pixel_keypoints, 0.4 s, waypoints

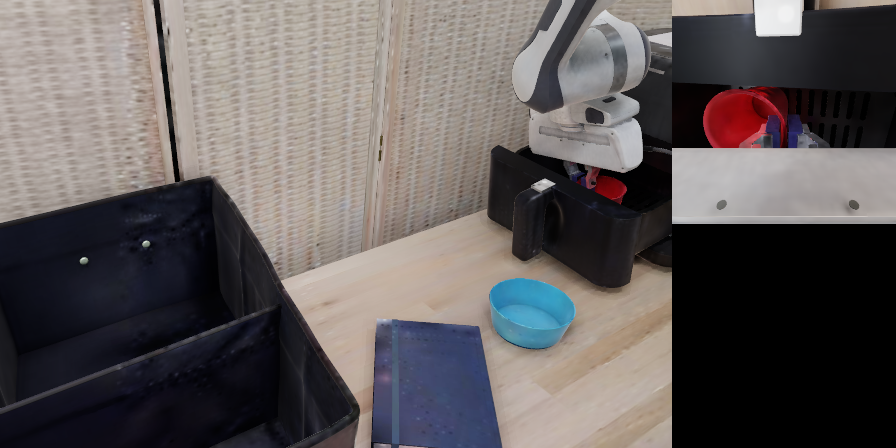R 414 -60 1005, 22 90 39, -46 -26 85, 6. Camera 551, 2 -87 -50

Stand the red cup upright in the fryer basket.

R742344501750449505741444500
